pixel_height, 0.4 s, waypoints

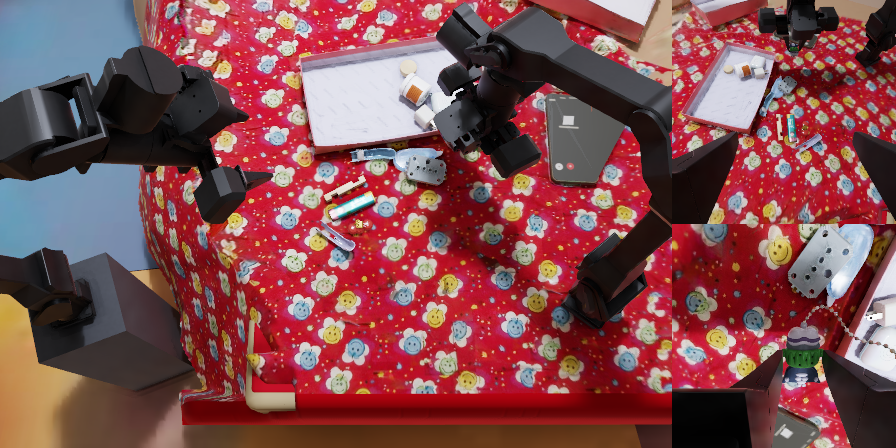R 205 823 450, 0 100 1, -46 -1 89, 25. L -116 649 348, 70 66 28, 38 -2 -93, 86. Camera 934, -2 94 35, 100 2 0

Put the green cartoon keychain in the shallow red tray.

R474101147500520500475 L251147285500500500501
